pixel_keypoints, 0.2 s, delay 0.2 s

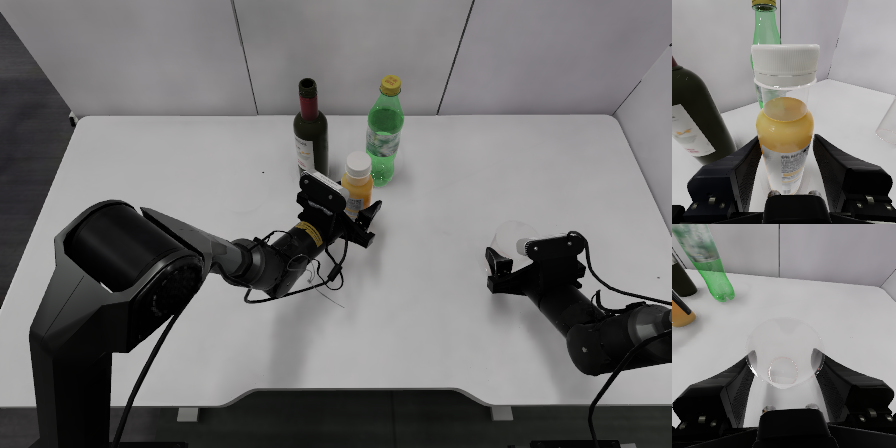R 294 46 686, -13 -46 88, 99 -15 7, 68. L 39 -47 712, 59 -50 63, 79 54 -31, 64. Camera 683, 0 -50 -87

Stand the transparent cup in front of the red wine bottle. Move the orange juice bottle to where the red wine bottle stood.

R719605498652543497699532497 L479511505528464515513450493
